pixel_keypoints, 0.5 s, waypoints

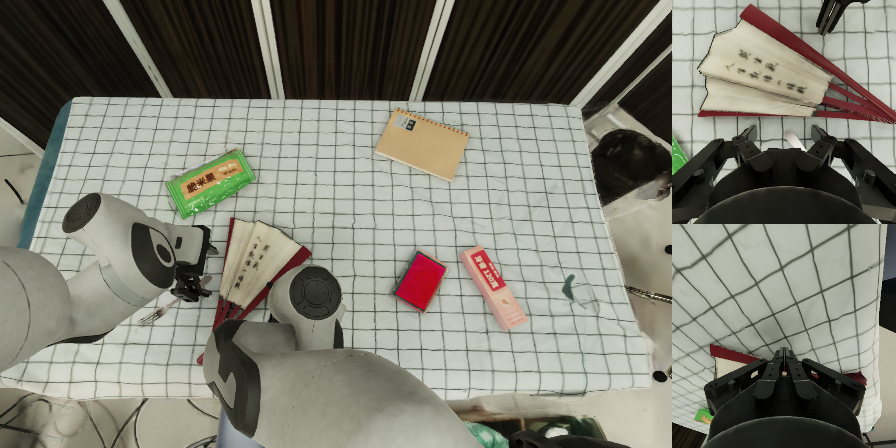R -115 166 791, -27 24 93, -45 83 -34, 1. L -277 107 830, 27 38 88, -4 92 -38, 85. Camera 834, 1 -37 -93

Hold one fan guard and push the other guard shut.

R452611513446610511442620513 L344547514375606513382538512
